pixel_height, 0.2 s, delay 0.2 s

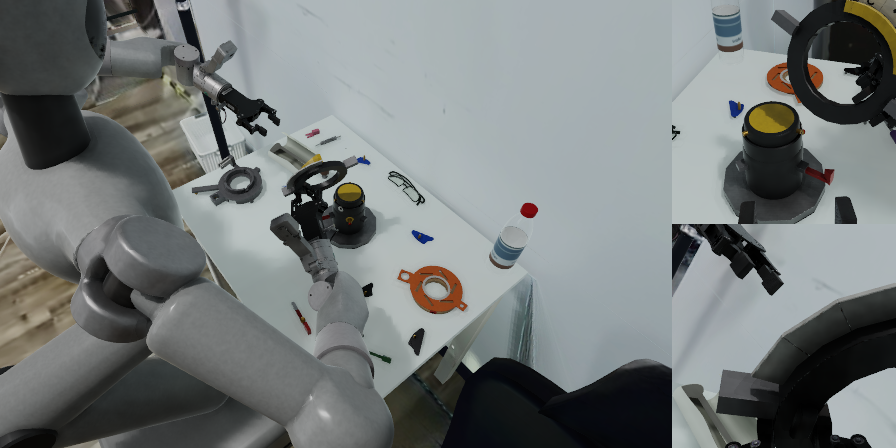R -73 682 641, -26 -21 94, 82 -56 10, 21. L -163 628 811, 80 28 -53, -55 -2 -84, 43. Camera 878, 0 78 63, 100 0 0

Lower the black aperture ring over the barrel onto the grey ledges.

R303191199501500500479 L267141234470488499485
